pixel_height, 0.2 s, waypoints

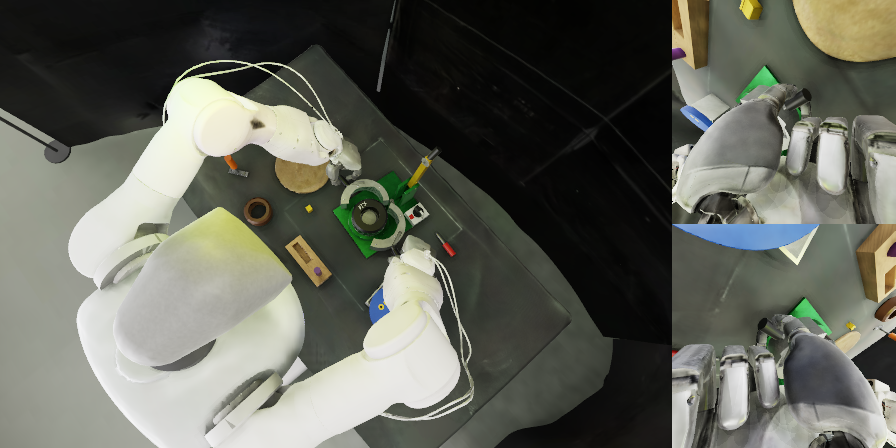R 156 1063 167, -24 97 -8, -79 -25 -56, 18, tips -47 -83 196, -44 -107 196, -27 -77 97, -7 -79 92, 11 -87 82. L 0 1063 397, -18 96 -20, 80 27 54, 18, tips -45 80 193, -46 106 193, -27 78 99, -5 79 94, 13 85 84. Camera 1119, -2 97 24, 100 2 0

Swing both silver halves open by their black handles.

R404255056500488500499 L346176056500513499499
